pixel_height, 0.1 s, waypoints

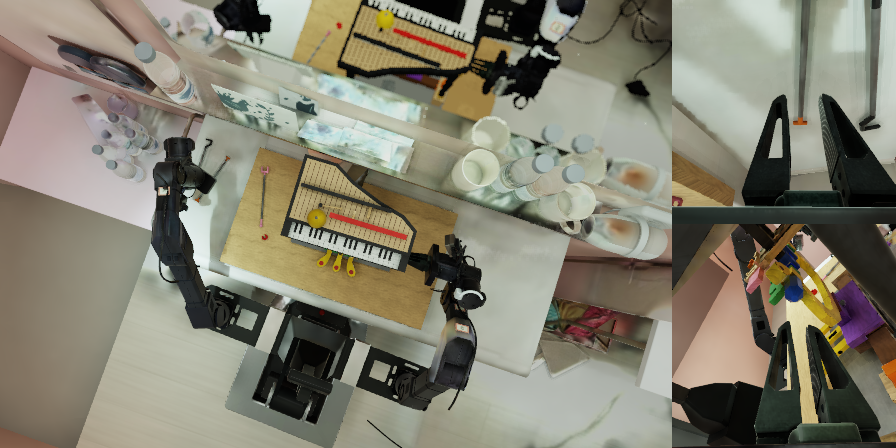R 174 1055 -20, -96 0 29, 21 70 68, 8. L -383 1236 213, 10 98 14, -81 0 59, 19. Camera 1296, 0 100 6, 100 0 0

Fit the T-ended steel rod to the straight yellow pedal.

R404256242500499500499 L208179046500499500499
